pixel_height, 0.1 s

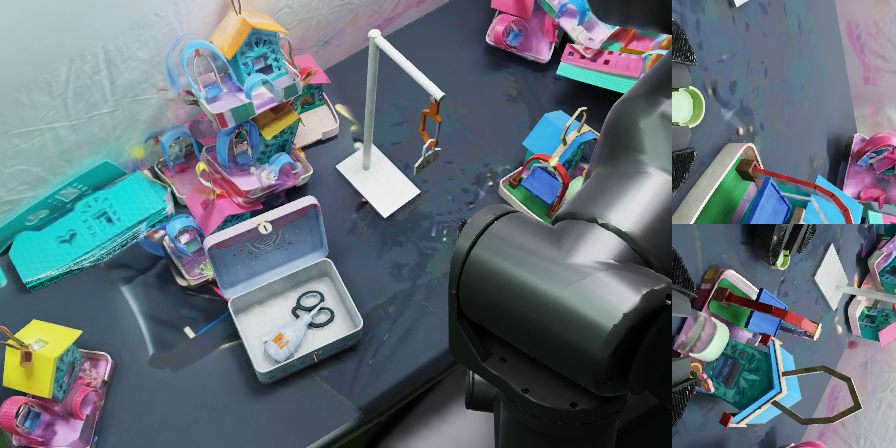R 460 987 559, -72 47 51, 43 -28 86, 30. L 242 1067 557, -4 42 90, 100 0 5, 27. Camera 1084, 0 89 46, 100 0 0

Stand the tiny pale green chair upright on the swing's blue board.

R637201097500500500499 L487222033500500500495
